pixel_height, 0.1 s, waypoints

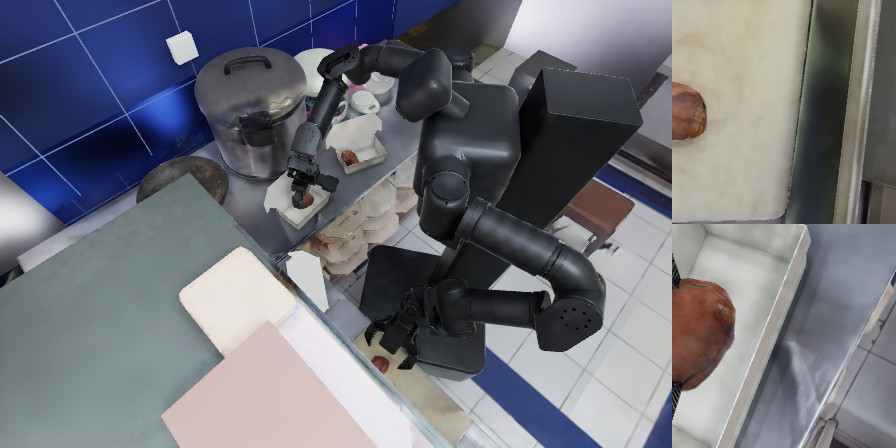R -135 1123 822, -9 98 16, -32 12 -94, 54. L 128 1083 220, -31 87 -38, -78 -1 62, 95. Camera 1194, 0 84 53, 100 0 0

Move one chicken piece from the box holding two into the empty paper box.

R303202053500501500492 L382360111500501500500
